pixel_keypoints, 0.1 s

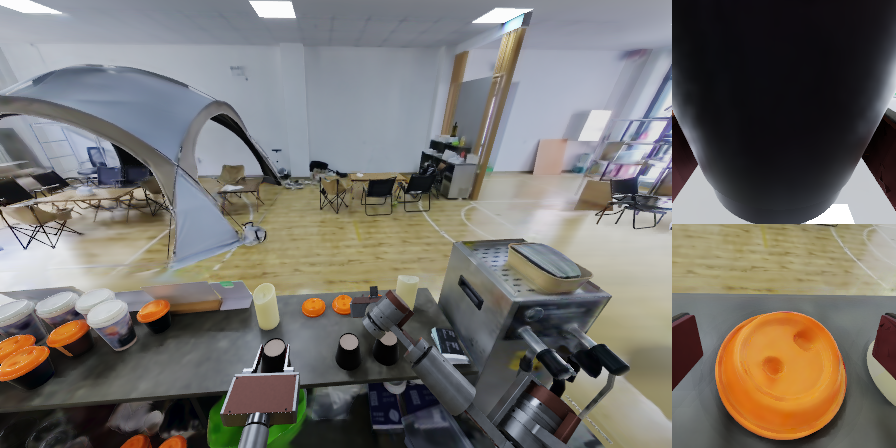R 148 275 856, 18 7 98, 98 -11 -18, 84. L -166 344 617, -4 -38 92, -100 1 -4, 65. Base. Camera 678, 0 -90 -44

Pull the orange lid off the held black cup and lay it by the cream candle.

R540621492 L428760495424688496453687496 B500500500
